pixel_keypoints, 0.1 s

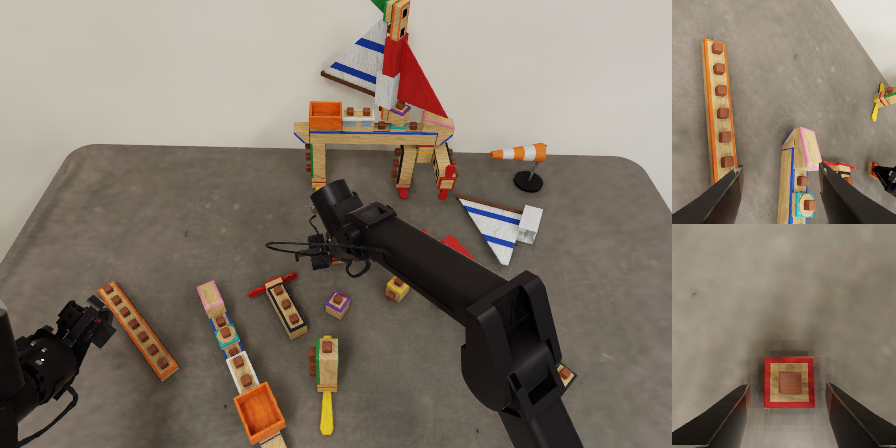R 5 55 852, -12 19 97, 97 -17 15, 44. L -313 136 580, 3 -20 98, 66 -73 -17, 45. Camera 716, 1 -65 -76

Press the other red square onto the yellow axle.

R512529511484547509520537510 L198729500277627500247683501
